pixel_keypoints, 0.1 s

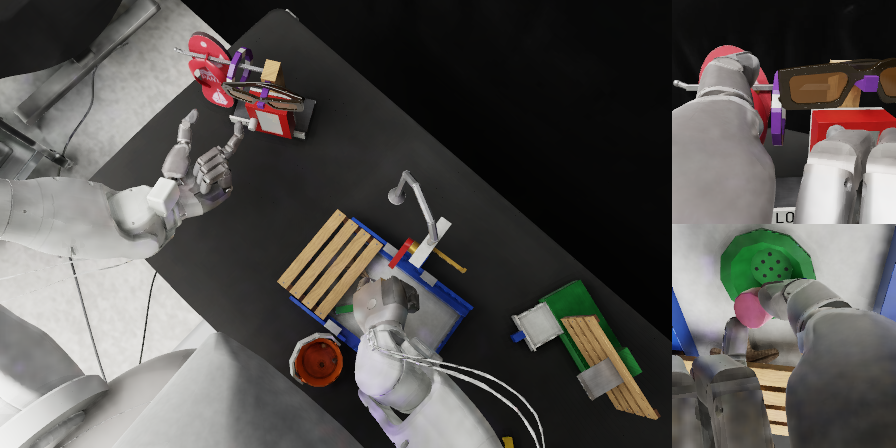R 84 143 918, 28 9 96, 13 98 -13, 18, tips -40 -86 193, -37 -112 194, -19 -80 96, 0 -82 92, 20 -87 81. L -203 -172 858, 35 -90 -26, 77 12 62, 69, tips -52 62 200, -51 143 200, -17 78 100, 1 80 93, 21 83 84. Camera 998, 0 -21 -98

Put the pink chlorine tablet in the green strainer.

R531622505545608503546623505t500500500i500500500l500500500 L363446500406360502356339498t500500500i500500500r500500500
